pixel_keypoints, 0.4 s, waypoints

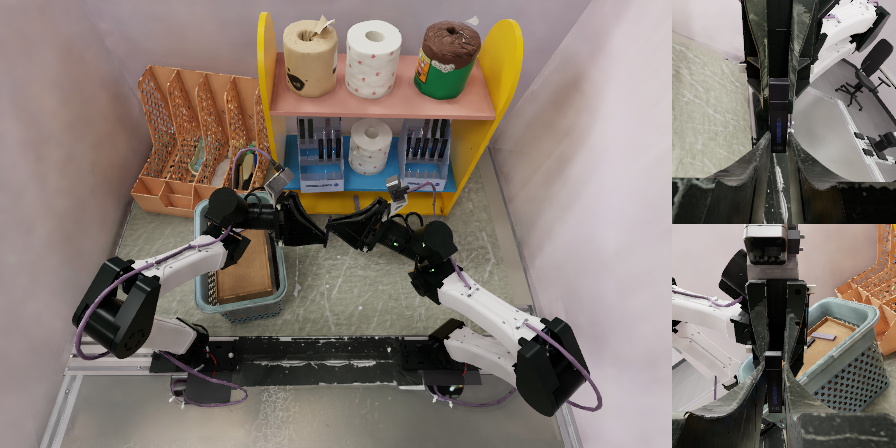R -4 -2 745, -89 -44 -7, 15 -44 89, 12. L -30 24 762, 99 6 -15, -16 43 -89, 13. Camera 951, 3 -51 -86

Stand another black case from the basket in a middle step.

R550537498498503504499496493 L431512500483526489488509510
